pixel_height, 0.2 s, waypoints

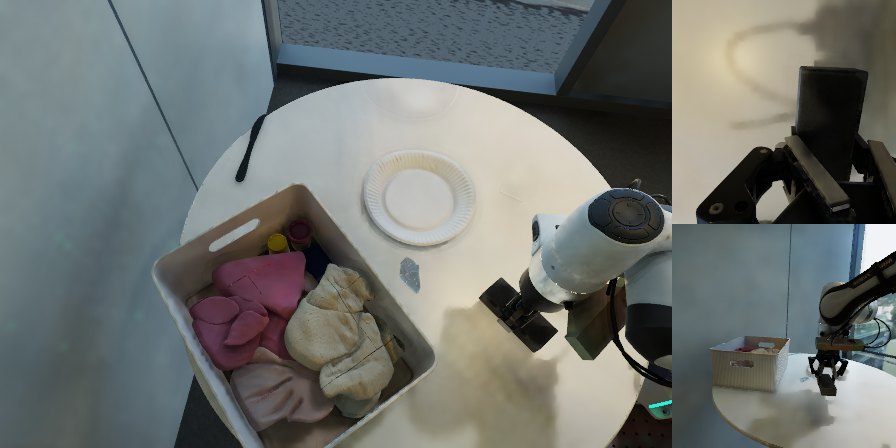R 308 793 248, -1 100 0, -77 0 -64, 46. Camera 865, 0 88 47, 100 0 0

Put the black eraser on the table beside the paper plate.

R484337060500490499460
